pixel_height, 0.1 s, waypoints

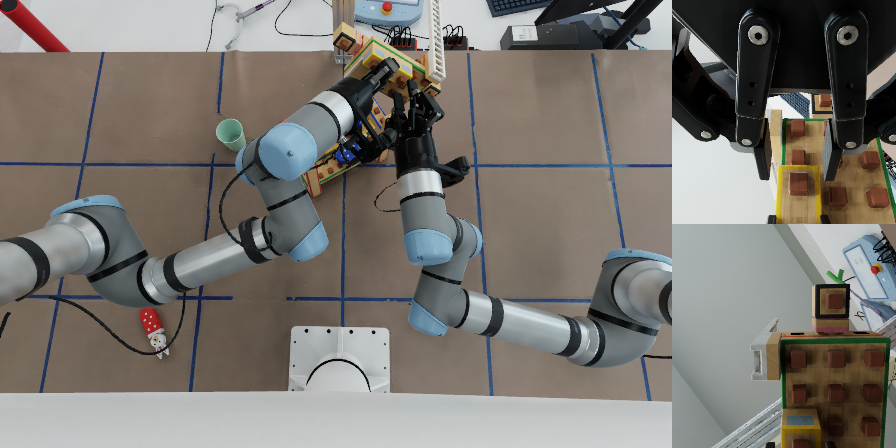R 116 659 417, -9 6 99, -56 82 -10, 37. L 83 642 451, 55 41 73, -53 84 -7, 32. Camera 1103, -2 97 24, 100 2 0

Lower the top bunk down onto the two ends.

R404091443500501500501 L388071461500500500468
